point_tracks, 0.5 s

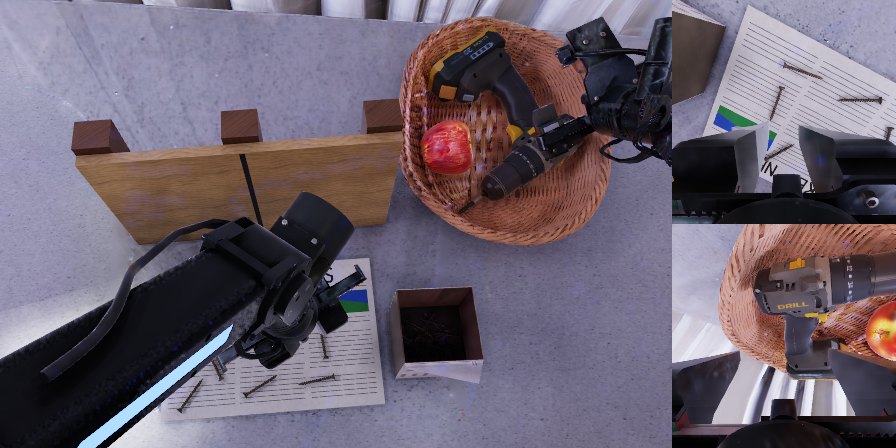R 302 -147 711, -10 -25 96, -91 41 1, 83. L -34 126 643, 13 39 91, -85 51 -10, 26. Camera 709, 1 -42 -91
0: (631.1, 114.7, 0.595)
1: (610.6, 91.9, 0.710)
2: (536.3, 124.9, 0.711)
10: (284.7, 307.3, 0.534)
11: (289.4, 344.0, 0.641)
12: (323.6, 322.9, 0.646)

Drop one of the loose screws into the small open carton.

0: (631.1, 114.5, 0.595)
1: (610.8, 91.8, 0.710)
2: (536.0, 125.0, 0.711)
10: (313.1, 298.5, 0.568)
11: (305.7, 349.5, 0.665)
12: (337.7, 328.0, 0.676)
